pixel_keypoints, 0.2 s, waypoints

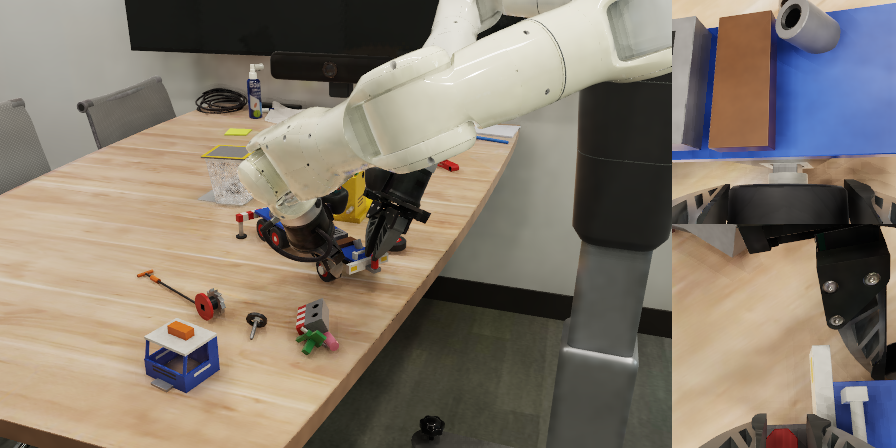R 67 48 1091, -40 91 6, -56 -30 77, 12. L -17 73 1142, 28 62 73, 58 50 -65, 46. Camera 529, -1 -93 -38

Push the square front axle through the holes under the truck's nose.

R570444500544546505536541496 L472497500501574506484548498
